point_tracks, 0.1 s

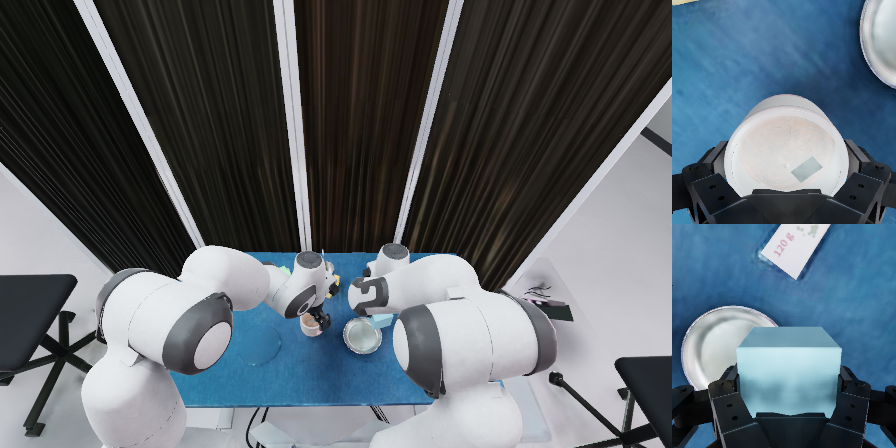R 147 297 1092, -3 69 72, 95 -20 23, 61. L -79 323 1084, -3 70 71, 75 49 -45, 83. Camera 1089, 3 -70 -71
0: (384.3, 292.5, 1.005)
1: (368.4, 314.5, 1.083)
2: (390.2, 308.2, 1.102)
10: (311.5, 300.9, 0.999)
11: (323.7, 329.3, 1.061)
12: (301.8, 310.5, 1.107)

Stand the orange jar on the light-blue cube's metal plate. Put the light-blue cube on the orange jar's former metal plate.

0: (394.4, 282.2, 1.034)
1: (383.7, 303.4, 1.115)
2: (394.3, 300.3, 1.125)
10: (320.7, 301.3, 0.998)
11: (327.9, 326.0, 1.069)
12: (314.2, 314.5, 1.097)
